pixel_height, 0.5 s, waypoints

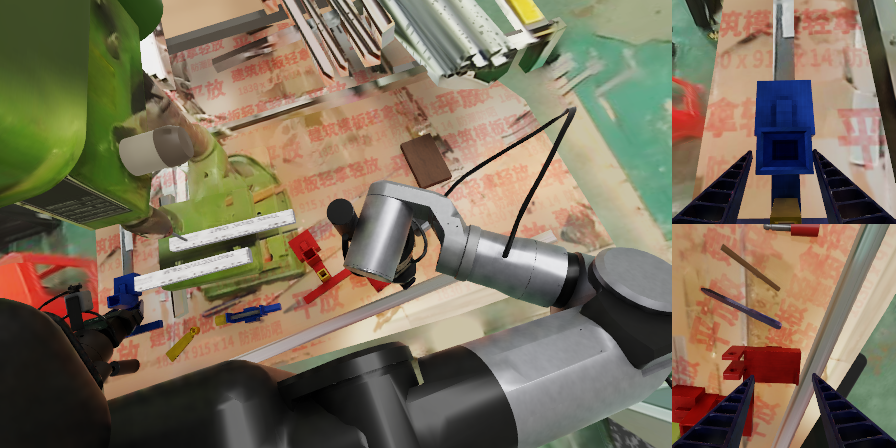R 27 730 132, 11 99 7, 65 -1 -76, 60. L -601 824 59, -18 77 61, 96 1 27, 62. Camera 843, -11 95 29, 99 11 0

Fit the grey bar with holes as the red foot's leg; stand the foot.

R362264096506456498501 L116318073494500507501
